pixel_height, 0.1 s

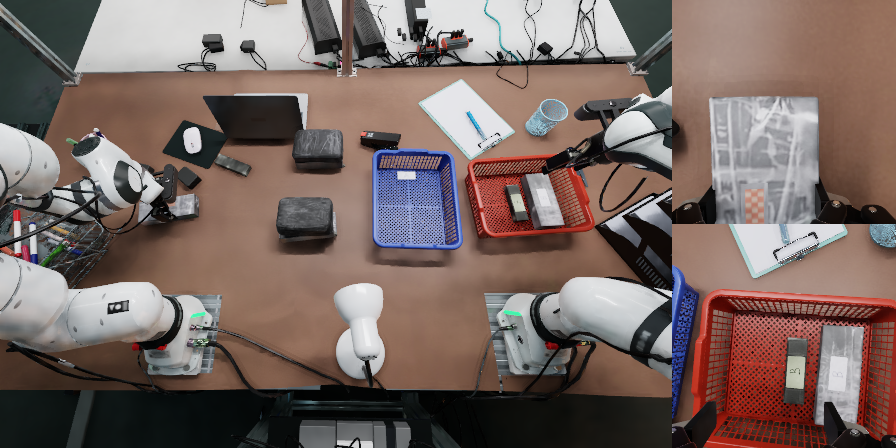R 579 686 382, -9 99 12, 99 7 14, 89. L -581 913 371, 6 100 -5, 16 -6 -99, 73. Camera 933, -2 95 32, 100 2 0

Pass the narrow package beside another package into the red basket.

R544170262507492514501 L173206036500500500460
